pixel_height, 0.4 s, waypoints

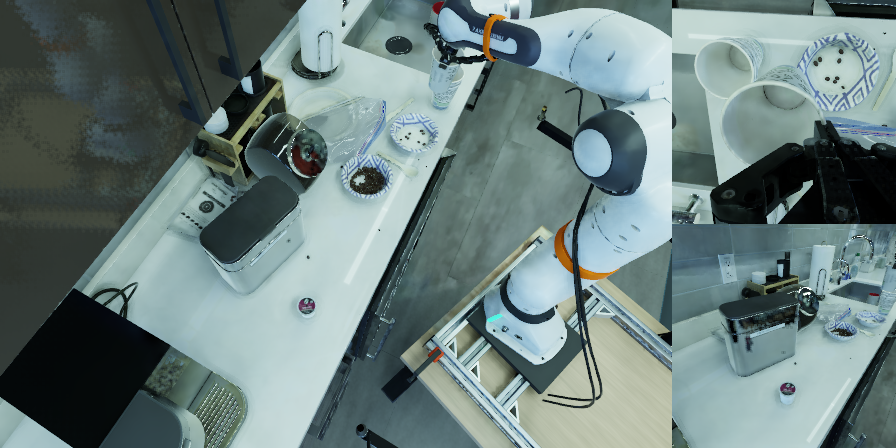R 283 825 892, -7 98 17, -42 12 -90, 2. Camera 1105, 0 89 46, 100 0 0

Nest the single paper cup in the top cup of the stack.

R456046271500500499498
